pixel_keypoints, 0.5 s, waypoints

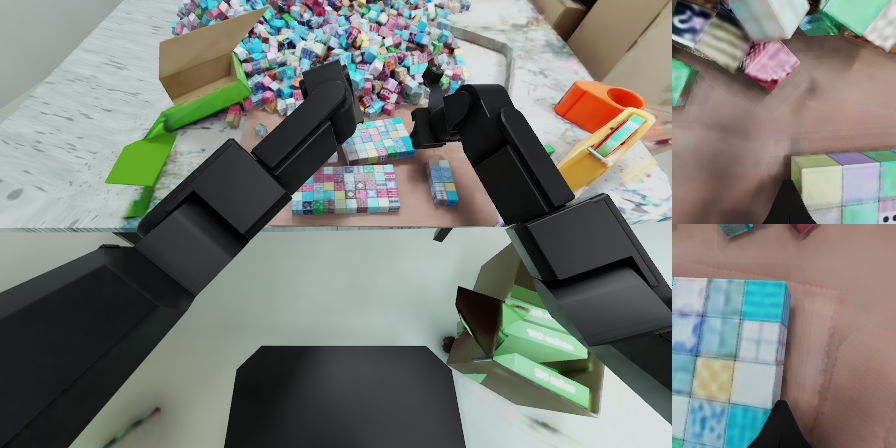R 162 -178 579, -32 3 95, 93 -18 32, 0. L 4 -191 583, 11 12 99, 95 -30 -7, 0. Base. Camera 442, 0 -50 -87

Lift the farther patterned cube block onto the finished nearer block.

R616315429567353439574352441 L497293426510342441500347442 B500500500
